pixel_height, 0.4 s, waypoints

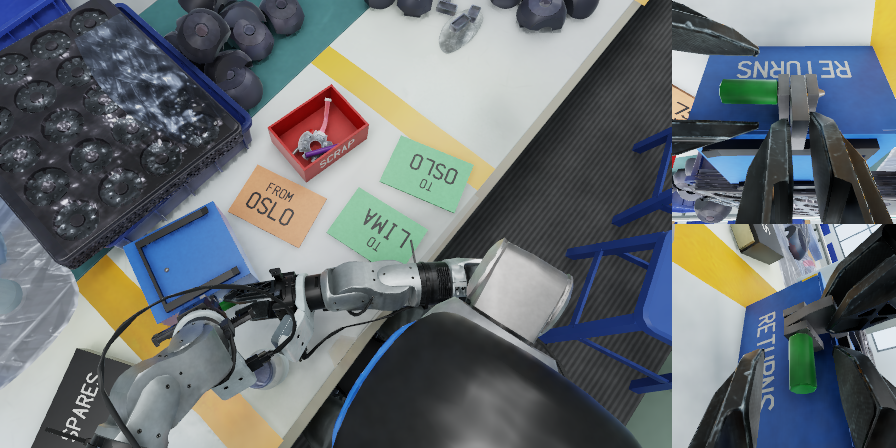R -143 617 75, -97 18 -14, -22 -88 43, 37. L -175 593 67, -22 90 38, -87 -1 -50, 8. Camera 690, 0 95 31, 100 0 0

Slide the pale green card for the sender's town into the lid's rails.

R249302075500500500514 L210310097499501499492
